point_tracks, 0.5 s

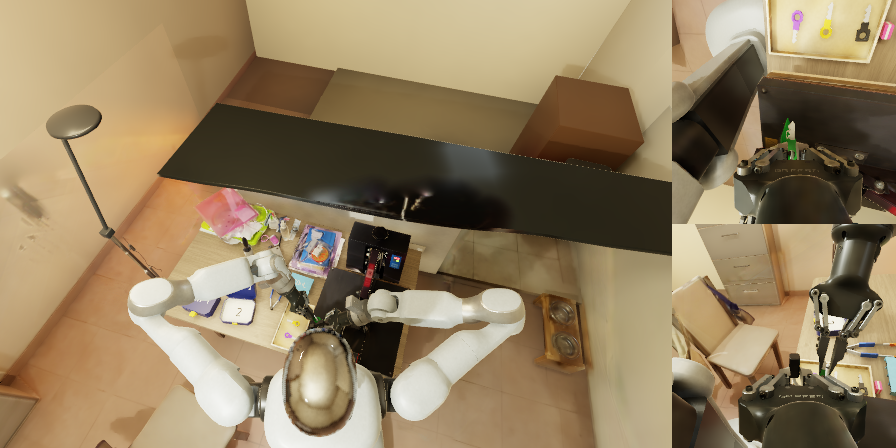R -80 384 1195, -79 39 48, 6 -72 69, 14. L -90 359 1238, 48 74 47, 28 -64 72, 12. Camera 1455, 1 -56 -83
0: (340.3, 320.3, 1.138)
1: (313.8, 332.7, 1.183)
2: (314.8, 324.1, 1.206)
10: (295.5, 298.3, 1.181)
11: (313.8, 314.6, 1.249)
12: (311.0, 321.7, 1.226)

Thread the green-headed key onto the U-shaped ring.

0: (340.3, 320.3, 1.138)
1: (314.1, 331.0, 1.188)
2: (314.7, 325.8, 1.202)
10: (297.6, 294.9, 1.208)
11: (313.7, 317.2, 1.254)
12: (311.7, 321.0, 1.237)
